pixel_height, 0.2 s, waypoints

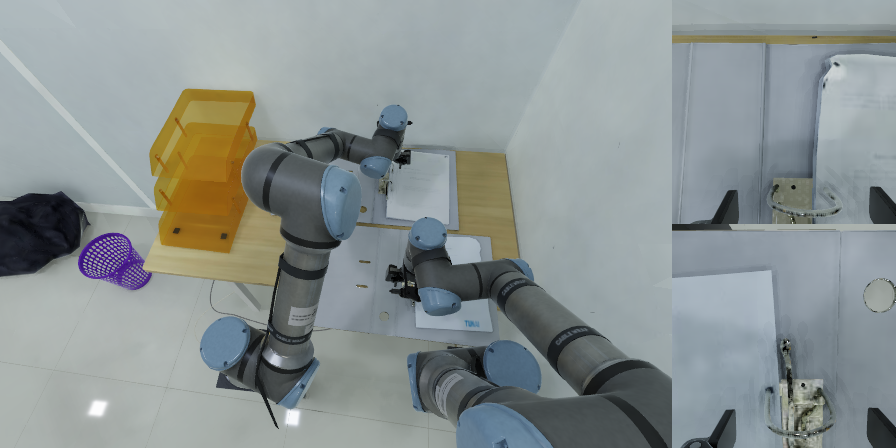R 147 951 353, 0 100 0, -99 0 14, 88. L 111 954 800, 1 96 27, 99 1 -10, 88. Camera 1004, -6 86 51, 100 7 0

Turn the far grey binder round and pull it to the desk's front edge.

R412283077500500500500 L387162074500500500500
